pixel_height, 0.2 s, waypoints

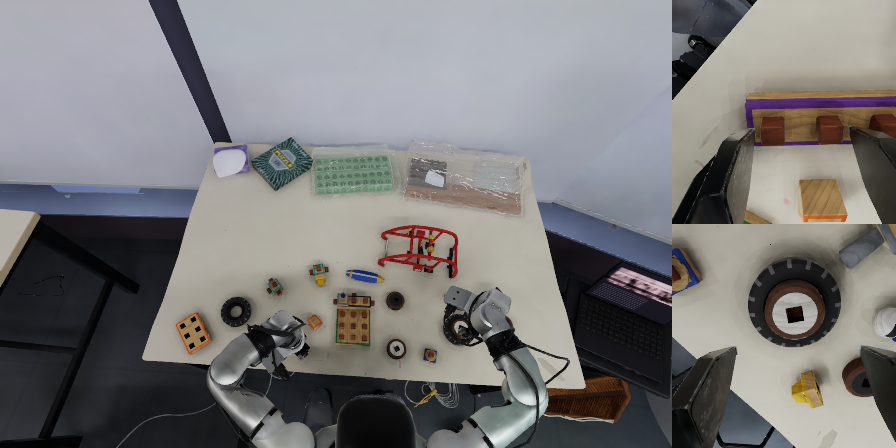R 340 919 208, -1 100 1, 60 0 80, 71. L -110 989 163, 0 100 2, -69 -2 73, 53. Camera 1021, 0 88 48, 100 0 0

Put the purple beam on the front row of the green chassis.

L297346028499500500501
